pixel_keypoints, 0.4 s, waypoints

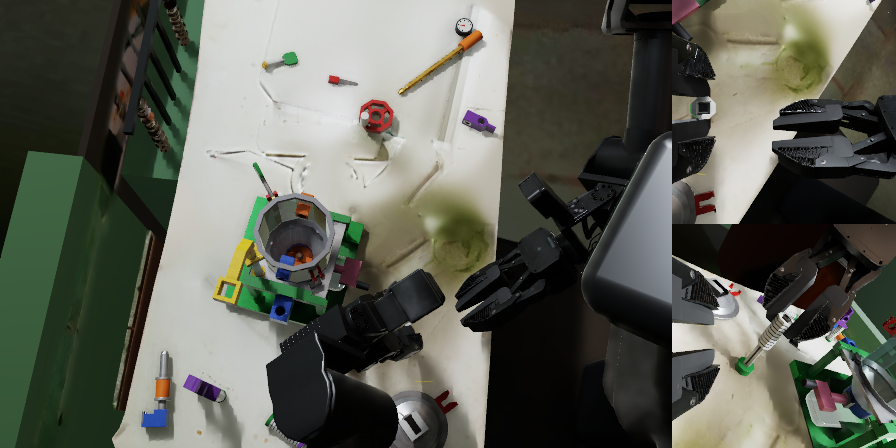R 191 128 1035, -78 56 27, -9 -54 84, 23. L 94 139 1008, 43 2 90, 49 83 -25, 20. Camera 1105, 0 -30 -96

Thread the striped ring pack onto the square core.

R700564500634647498626616502 L534661513571657514562634510
